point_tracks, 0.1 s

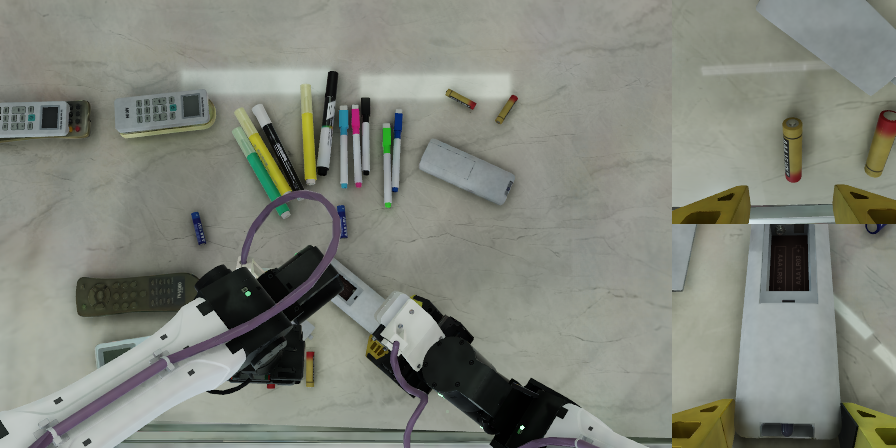R 68 129 823, -56 -34 75, 64 -76 14, 44. L -84 167 784, 1 39 92, 100 3 -2, 35. Camera 847, -1 -20 -98
0: (457.5, 375.4, 0.733)
1: (374.2, 346.3, 0.819)
2: (406.1, 306.6, 0.827)
10: (253.5, 341.2, 0.673)
11: (289.1, 364.5, 0.783)
12: (242.9, 362.9, 0.784)

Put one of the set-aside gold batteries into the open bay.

0: (457.3, 375.4, 0.733)
1: (376.6, 343.2, 0.819)
2: (403.4, 309.8, 0.827)
10: (254.4, 338.7, 0.674)
11: (289.2, 361.4, 0.784)
12: (244.0, 361.5, 0.784)
